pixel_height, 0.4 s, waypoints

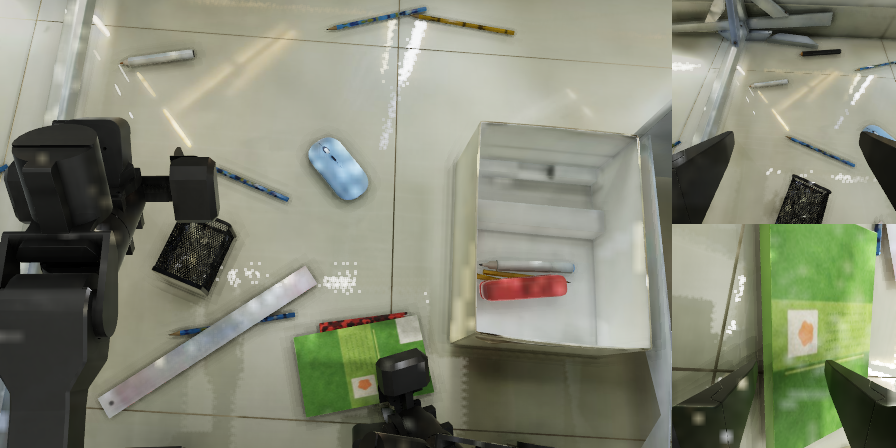R 107 847 -5, -29 85 45, -15 -50 85, 46. L -183 592 236, -2 65 76, 100 1 2, 86. Camera 883, 4 96 27, 100 -5 0

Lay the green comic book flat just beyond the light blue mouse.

R383387027500499500499 L134157291500500500501
